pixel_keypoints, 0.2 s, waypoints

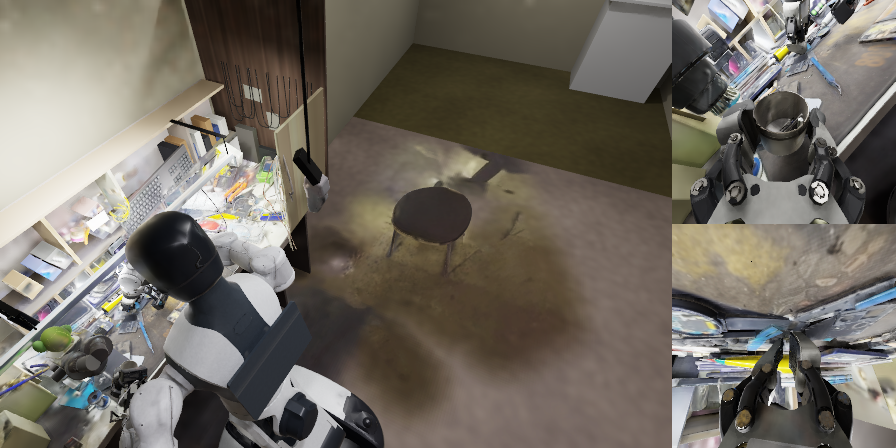R -799 328 1427, -41 66 63, -2 69 -73, 7. L -689 486 1218, -53 -56 64, 74 6 67, 59. Camera 1293, 0 -67 -74

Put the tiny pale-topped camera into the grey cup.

R296599500296622497294627503 L300766500304716497282723503
